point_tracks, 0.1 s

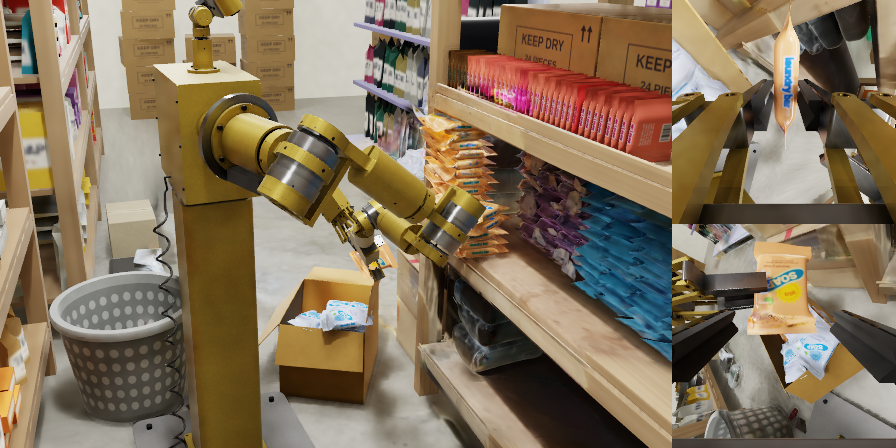R 81 101 2004, 5 27 96, 49 83 -26, 90. L 87 77 2076, 58 80 -16, 48 -49 -73, 24. Camera 687, 0 -94 -34
0: (364.8, 250.0, 1.889)
1: (355.5, 243.7, 2.019)
2: (375.3, 277.3, 1.990)
10: (342.2, 217.5, 2.095)
11: (370.2, 247.4, 2.060)
12: (362.4, 254.5, 2.092)

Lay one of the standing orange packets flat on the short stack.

0: (363.3, 254.5, 1.922)
1: (354.1, 248.0, 2.052)
2: (373.8, 281.3, 2.022)
10: (342.7, 217.1, 2.094)
11: (368.6, 248.9, 2.068)
12: (365.1, 252.1, 2.082)
